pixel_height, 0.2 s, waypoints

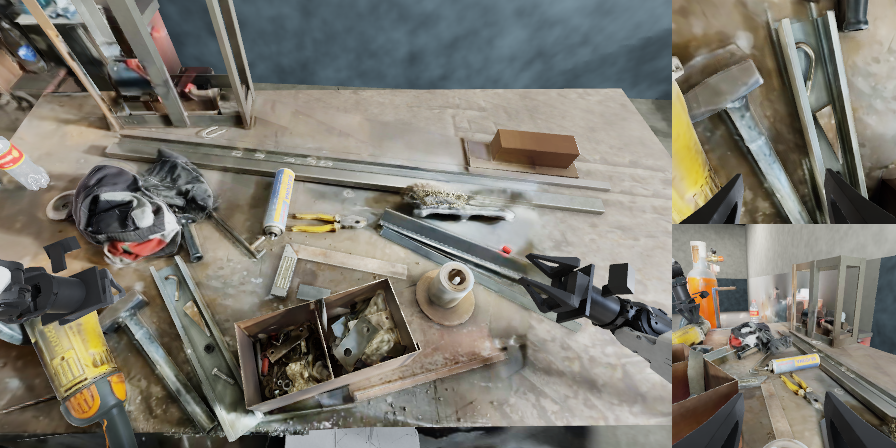R 348 549 244, -87 -18 45, 46 0 89, 49. L -441 621 215, 6 96 27, 92 -16 35, 50. Base. Head 0 58. Camera 807, 0 85 53, 100 0 0

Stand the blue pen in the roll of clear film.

done
